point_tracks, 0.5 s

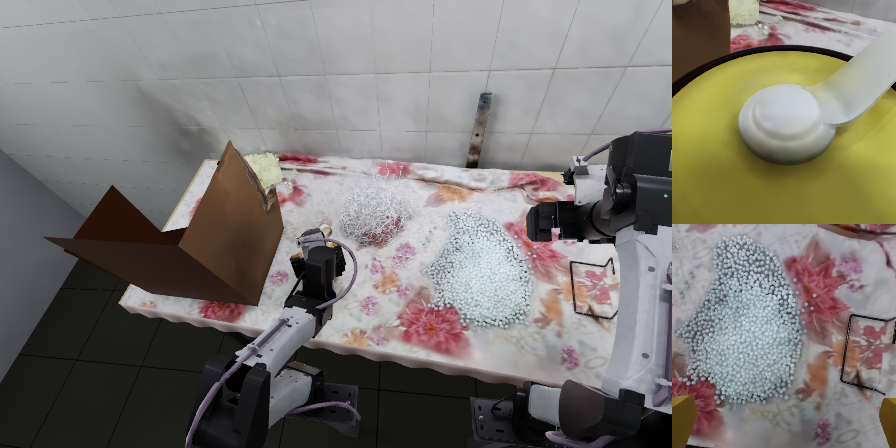R 417 5 611, 20 11 97, 98 0 -20, 94. L -51 73 891, -13 -44 89, 96 -27 0, 74. Camera 870, -17 -58 -79
0: (606.7, 218.4, 0.495)
1: (533.7, 226.8, 0.623)
2: (604.7, 226.7, 0.600)
10: (320.5, 278.7, 0.784)
11: (334.0, 246.9, 0.891)
12: (299.2, 256.6, 0.891)

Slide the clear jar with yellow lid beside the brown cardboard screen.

0: (606.7, 218.4, 0.495)
1: (533.7, 226.7, 0.623)
2: (604.7, 226.7, 0.600)
10: (295.3, 233.7, 0.845)
11: (305.4, 209.4, 0.948)
12: (287.0, 213.9, 0.950)
